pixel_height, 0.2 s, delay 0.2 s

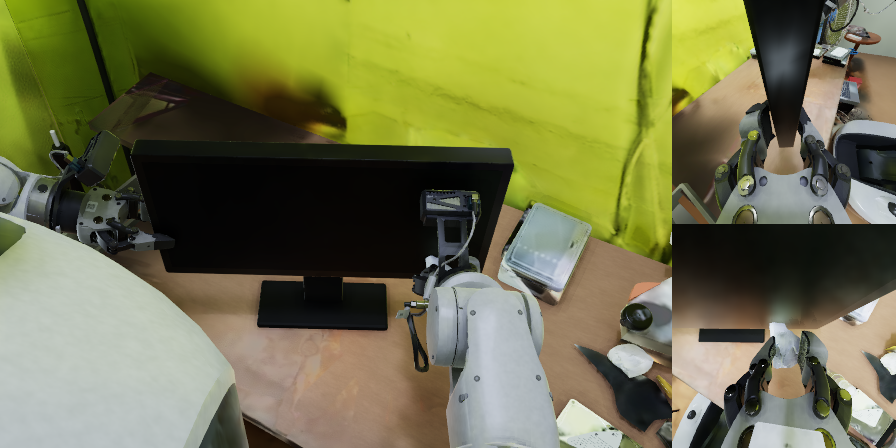R 147 712 528, 2 65 76, 100 1 -3, 32. L -224 680 580, 98 19 -6, -6 1 -100, 31. Camera 863, 0 76 66, 100 0 0

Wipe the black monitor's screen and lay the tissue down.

R464273154501502499493 L170230183500500500494
